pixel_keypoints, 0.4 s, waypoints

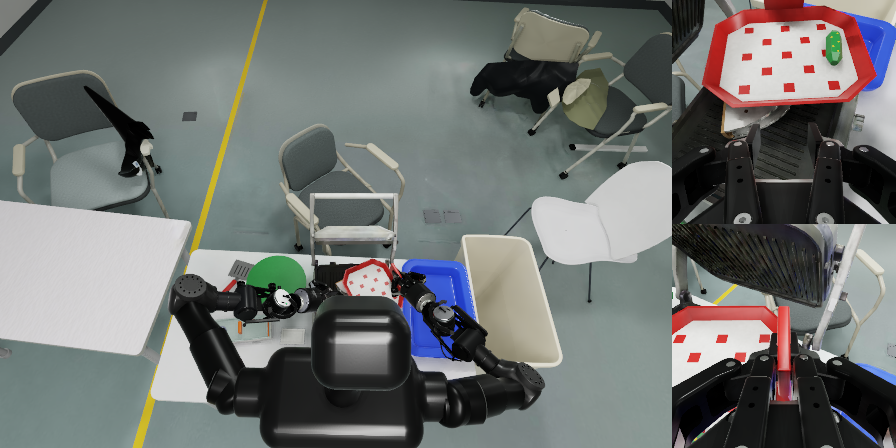R 205 168 1256, -39 -42 82, 90 -35 26, 11. L 3 250 1231, 65 13 75, 40 79 -47, 45. Camera 1423, 2 -55 -84

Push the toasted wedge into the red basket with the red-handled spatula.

R593613494572582498577579495 L462613522492629515484599520
